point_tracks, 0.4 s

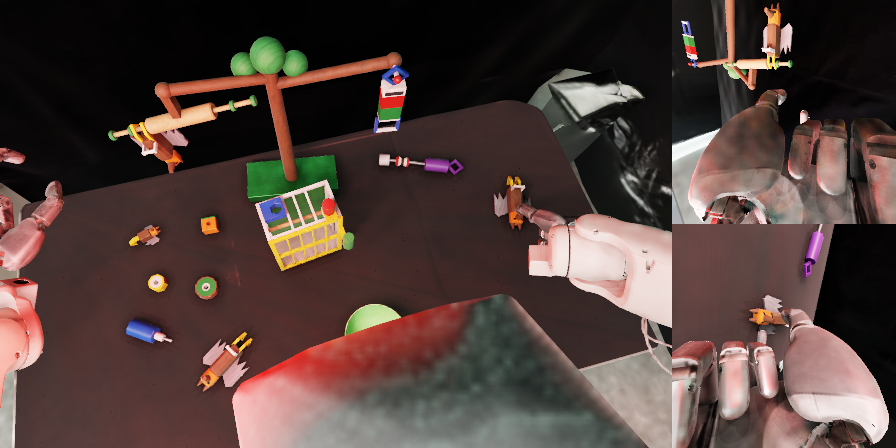R 377 -14 820, -47 -26 84, -77 -34 -54, 41, tips -47 -72 200, -42 -119 199, -23 -78 100, -3 -80 92, 15 -86 82. L -395 -63 545, 33 -67 67, -70 -65 -30, 41, tips -46 77 196, -45 126 197, -19 78 98, 0 79 93, 19 85 82. Camera 806, 0 -36 -93
0: (585.5, 233.8, 0.719)
1: (534.1, 222.0, 0.836)
2: (518.0, 211.2, 0.803)
3: (-0.047, -0.072, 0.200)
4: (-0.042, -0.119, 0.199)
5: (-0.023, -0.078, 0.100)
6: (-0.003, -0.080, 0.092)
7: (0.015, -0.086, 0.082)
10: (-51.1, 239.2, 0.464)
11: (14.2, 160.1, 0.535)
12: (57.1, 191.9, 0.554)
13: (-0.046, 0.077, 0.196)
14: (-0.045, 0.126, 0.197)
15: (-0.019, 0.078, 0.098)
16: (0.000, 0.079, 0.093)
17: (0.019, 0.085, 0.082)

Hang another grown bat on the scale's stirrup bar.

0: (603.0, 227.7, 0.689)
1: (546.2, 216.5, 0.806)
2: (528.9, 207.0, 0.771)
10: (-51.2, 239.3, 0.464)
11: (13.3, 159.5, 0.535)
12: (57.7, 192.4, 0.554)
